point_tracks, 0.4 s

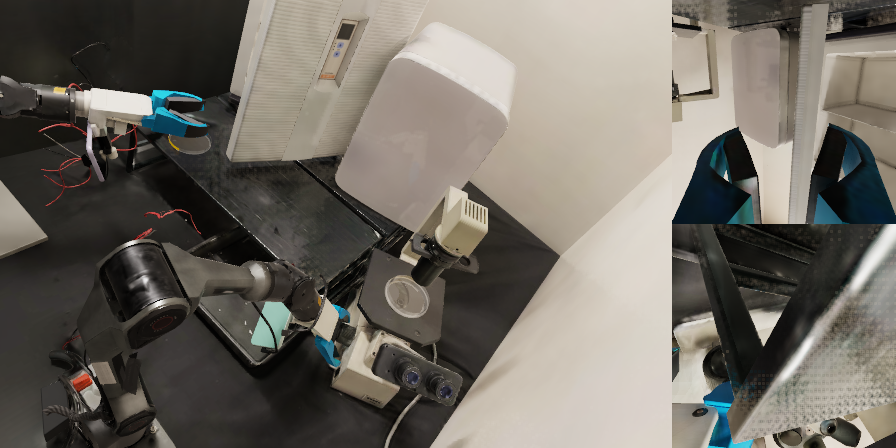R 11 243 957, 27 49 83, 38 -84 37, 66. L -257 -203 861, 87 -1 49, -33 -74 58, 69. Camera 702, 33 -66 -68
0: (324.4, 321.2, 0.858)
1: (333.2, 358.4, 0.941)
2: (348.6, 320.2, 0.973)
10: (132.1, 109.7, 0.803)
11: (197.4, 103.3, 0.887)
12: (204.9, 131.5, 0.835)

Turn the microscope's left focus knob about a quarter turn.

0: (318.7, 333.3, 0.849)
1: (337.7, 353.0, 0.952)
2: (354.8, 315.6, 0.953)
10: (131.8, 111.3, 0.805)
11: (196.7, 104.4, 0.890)
12: (204.3, 133.9, 0.840)
